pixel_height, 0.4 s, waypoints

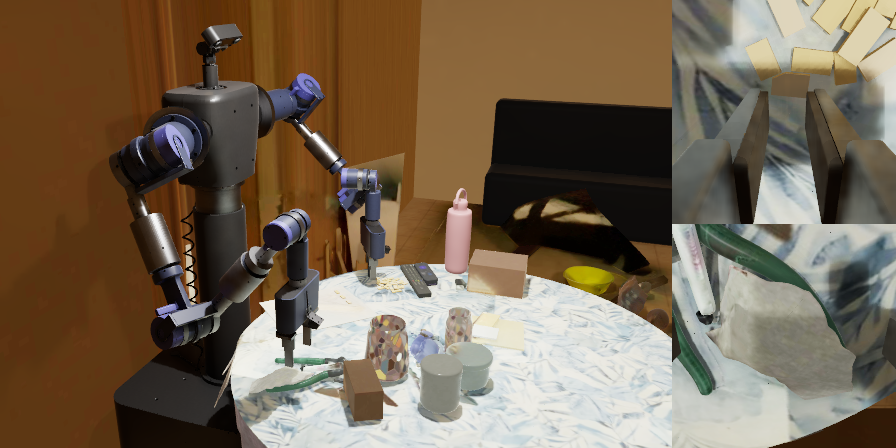R -85 780 1305, -1 100 1, -36 1 -93, 90. L 112 856 1886, 1 100 0, 20 0 -98, 16. Camera 878, 0 34 94, 100 0 0

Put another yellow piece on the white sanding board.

R298350098 L362288027500529502496
